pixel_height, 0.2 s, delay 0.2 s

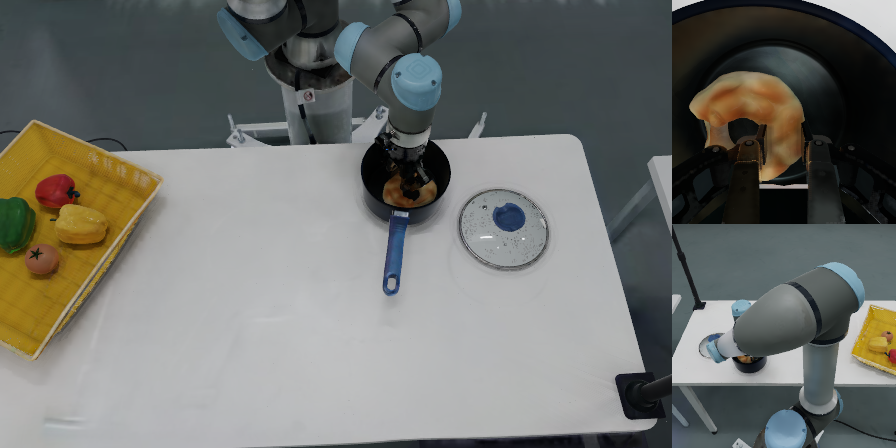R 112 968 582, 0 100 0, -63 0 78, 29. Camera 1000, -1 89 45, 100 1 0

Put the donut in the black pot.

R399183023500500500513
